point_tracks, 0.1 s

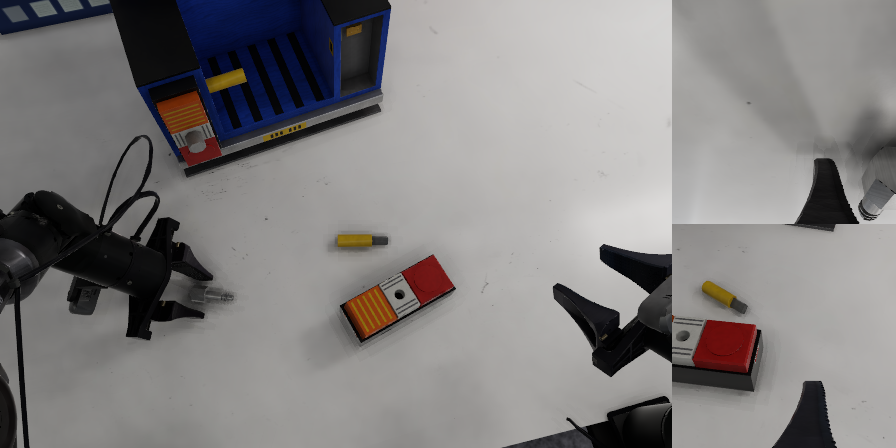R 256 53 541, -52 -42 74, 79 -57 23, 62. L -180 89 681, 50 38 78, 13 -92 37, 44. Camera 683, 0 -37 -93
0: (710.9, 346.7, 0.452)
1: (559.8, 301.0, 0.532)
2: (614.6, 252.9, 0.550)
10: (119.1, 263.4, 0.587)
11: (201.0, 270.0, 0.693)
12: (189.8, 318.4, 0.669)

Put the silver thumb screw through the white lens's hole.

0: (710.9, 346.7, 0.452)
1: (559.9, 301.0, 0.532)
2: (614.8, 252.9, 0.551)
10: (121.2, 262.7, 0.588)
11: (202.4, 268.9, 0.694)
12: (191.5, 316.5, 0.671)
